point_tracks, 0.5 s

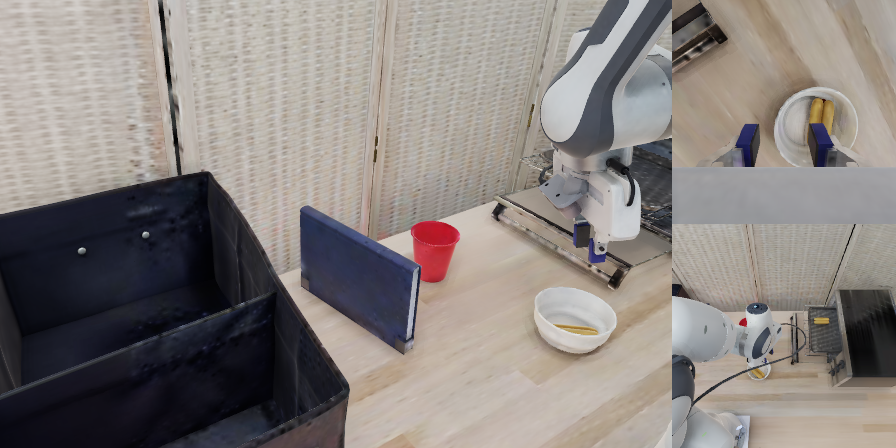R 361 31 833, 10 92 39, 1 39 -92, 41. Camera 560, 3 -86 -50
0: (594.8, 165.5, 0.786)
1: (580.6, 237.0, 0.861)
2: (598.0, 255.1, 0.805)

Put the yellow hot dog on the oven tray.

0: (587.4, 205.4, 0.754)
1: (576.1, 277.6, 0.825)
2: (589.4, 299.1, 0.768)
